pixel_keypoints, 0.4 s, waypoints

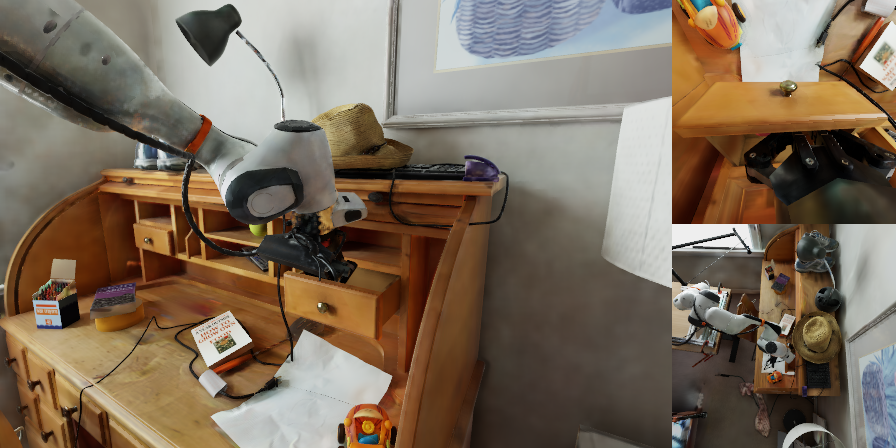R -13 135 679, 13 81 57, -86 -19 47, 19. Camera 464, 0 -98 -20

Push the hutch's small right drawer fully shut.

R484529499503602496484593501
